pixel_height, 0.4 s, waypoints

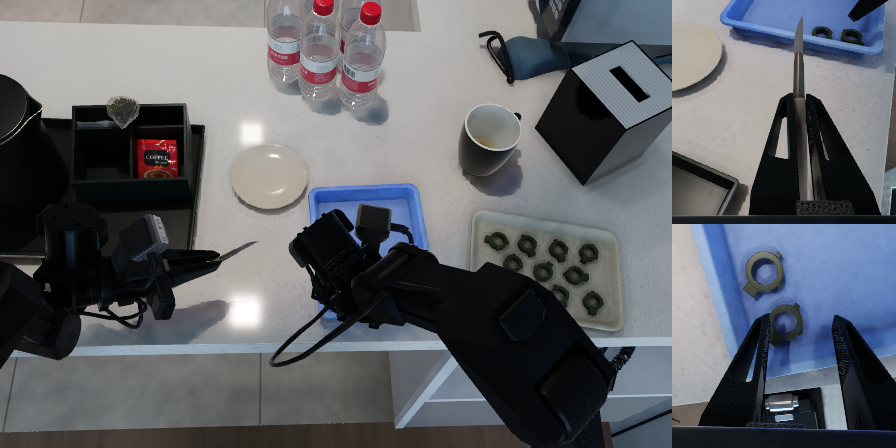R 95 835 352, 6 89 45, 99 1 -14, 37. L -102 796 365, 88 30 36, 38 0 -93, 8. Camera 885, 7 88 47, 100 -8 0

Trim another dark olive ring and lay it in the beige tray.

R352288045500499500501 L211261089500500500492
